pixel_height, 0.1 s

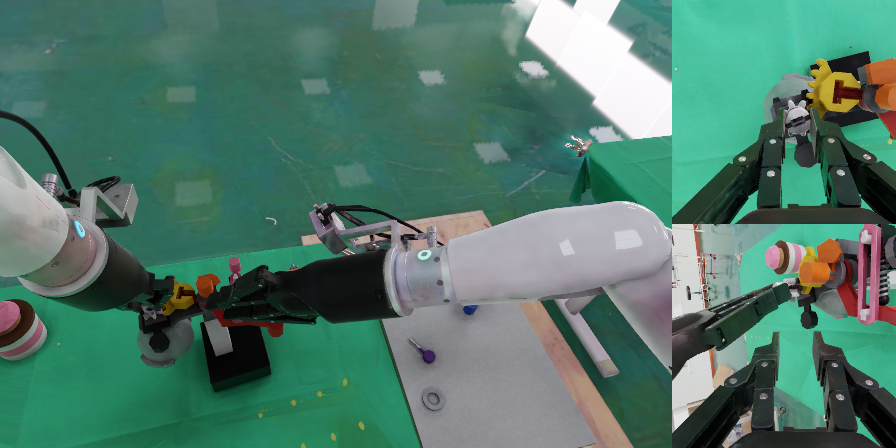R -107 473 264, -84 52 14, 53 85 5, 28. L -220 516 289, -5 94 35, 99 1 13, 20. Camera 763, 6 75 65, 100 -7 0

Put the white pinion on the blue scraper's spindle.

R224306290 L147303247499510500497
